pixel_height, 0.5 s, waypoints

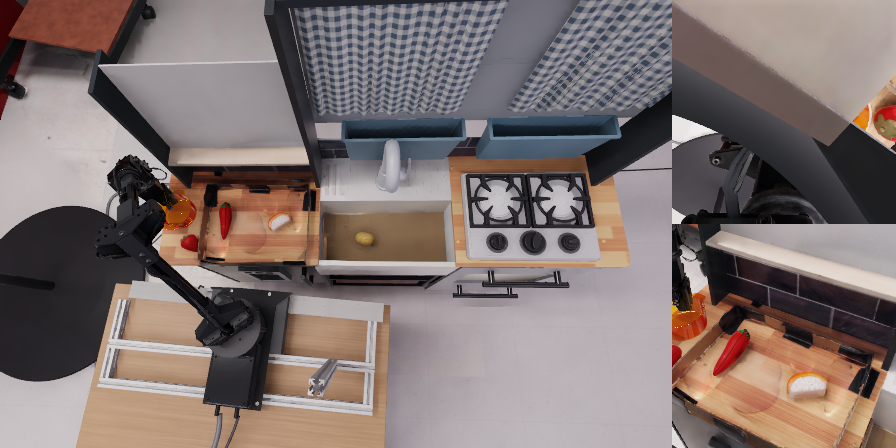R -463 824 314, 7 99 -10, 56 -12 -82, 18. Camera 850, -6 96 28, 100 6 0

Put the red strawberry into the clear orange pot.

R170197027501500500502
